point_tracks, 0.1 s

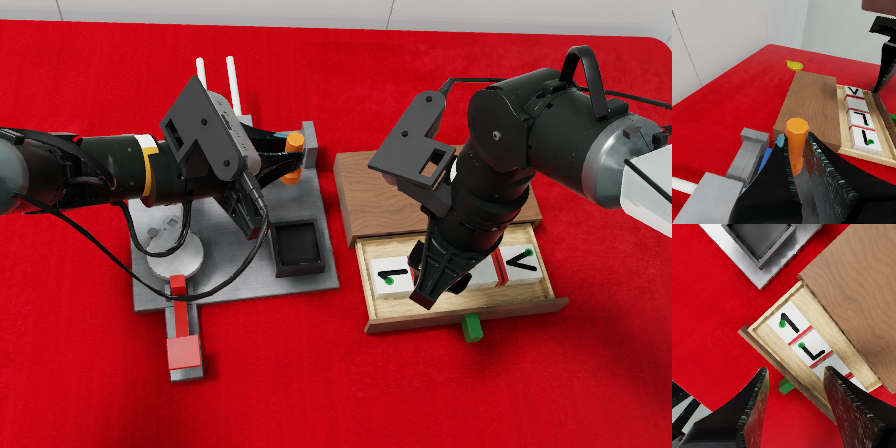R 100 34 680, -16 45 88, 51 -73 46, 52. L -51 -71 711, 80 -20 56, 47 79 -40, 16. Camera 690, 13 -48 -87
0: (482.1, 199.4, 0.575)
1: (422.9, 287.8, 0.664)
2: (456.2, 231.7, 0.697)
10: (174.0, 171.9, 0.643)
11: (293.6, 166.6, 0.703)
12: (277.7, 139.7, 0.718)

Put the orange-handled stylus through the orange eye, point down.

0: (461.9, 196.3, 0.582)
1: (414.0, 287.0, 0.672)
2: (433.7, 223.1, 0.705)
10: (174.0, 171.9, 0.643)
11: (290.0, 160.6, 0.707)
12: (281.2, 145.6, 0.715)
